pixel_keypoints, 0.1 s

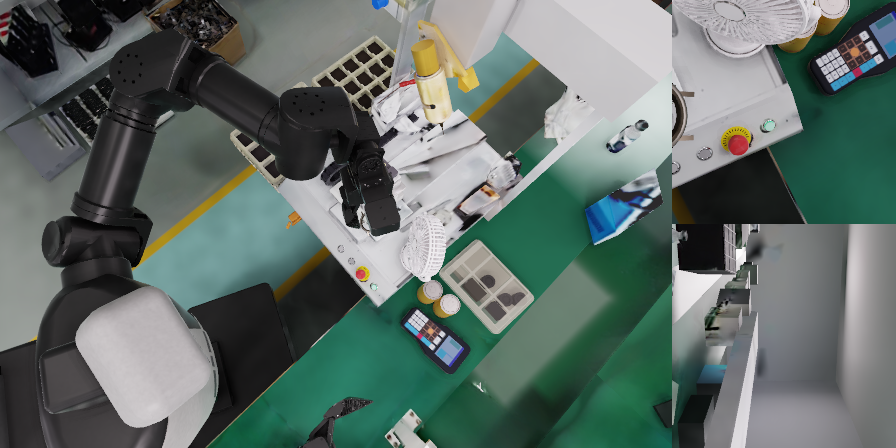R 99 382 777, 89 -45 0, 44 85 -29, 92. L 71 -6 834, 13 49 86, -96 27 -1, 45. Camera 1227, 0 -31 -95

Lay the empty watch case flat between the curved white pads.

R496841500538756500566842500 L531371554531445530551427538
